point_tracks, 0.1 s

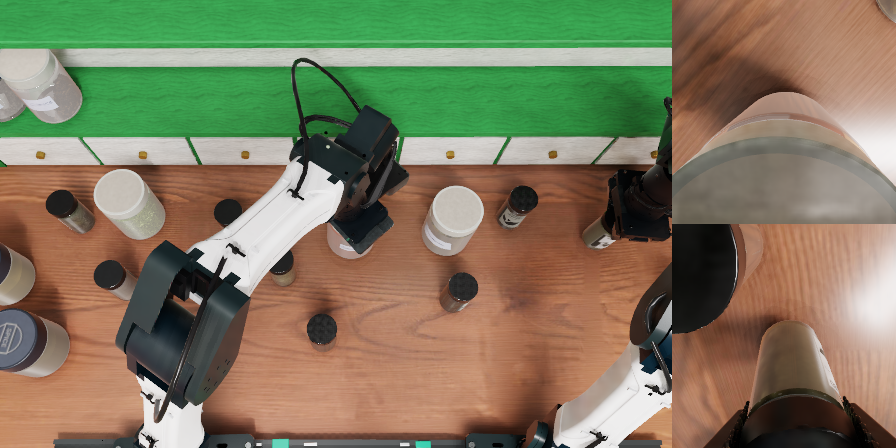R 435 -1 875, 0 37 93, -4 93 -37, 44. L 27 -11 868, 16 21 96, 65 71 -26, 80. Camera 906, 0 -36 -93
0: (656.6, 191.0, 0.763)
1: (612.5, 204.6, 0.887)
2: (618.4, 242.9, 0.863)
10: (342.0, 196.8, 0.752)
11: (375.1, 240.3, 0.855)
12: (332.2, 194.1, 0.881)

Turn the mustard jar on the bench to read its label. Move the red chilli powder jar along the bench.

0: (649.0, 198.9, 0.772)
1: (607.7, 214.4, 0.894)
2: (610.3, 244.8, 0.875)
10: (342.0, 200.5, 0.763)
11: (372.9, 241.9, 0.865)
12: (339.6, 200.0, 0.890)
